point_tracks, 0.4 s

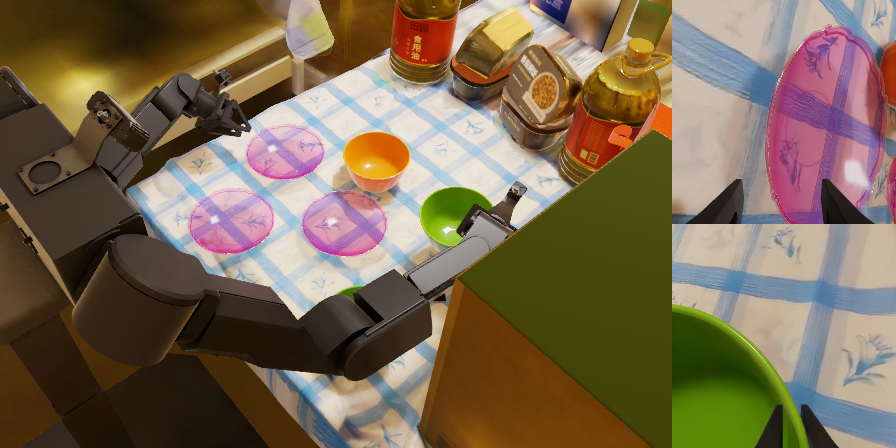R 300 14 1353, 25 -2 97, 81 56 -19, 9. L -217 -217 1595, 73 45 51, 63 -15 -76, 40. Camera 1169, 1 -63 -77
0: (487.7, 233.4, 1.237)
1: (483.8, 227.0, 1.355)
2: (496.3, 235.2, 1.350)
10: (198.1, 101.7, 1.534)
11: (248.6, 126.4, 1.572)
12: (235.1, 133.1, 1.618)

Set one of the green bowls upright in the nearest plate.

0: (487.6, 232.4, 1.234)
1: (485.8, 226.6, 1.352)
2: (494.5, 232.3, 1.348)
10: (198.1, 101.8, 1.534)
11: (248.6, 126.5, 1.572)
12: (235.1, 133.1, 1.617)
